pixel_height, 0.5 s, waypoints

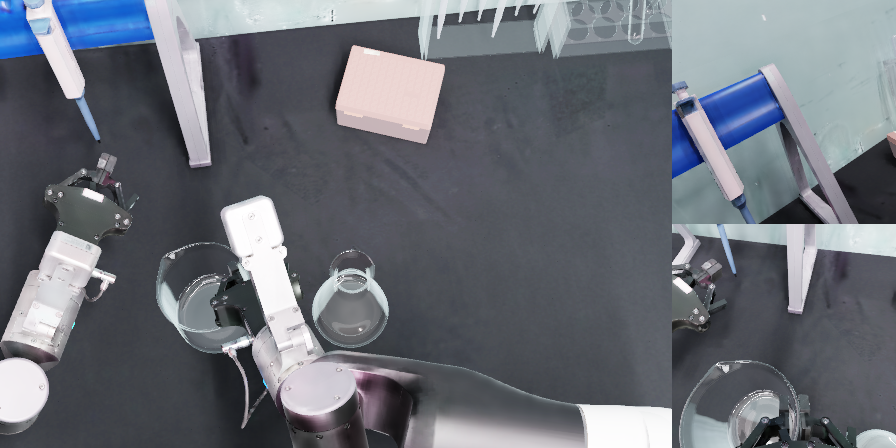R -94 880 287, -34 62 70, 93 9 37, 8. L -241 871 401, 24 8 97, 90 36 -25, 0. Camera 1005, 0 93 36, 100 0 0

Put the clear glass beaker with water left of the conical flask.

R244275118500499500492 L106165135500500500500
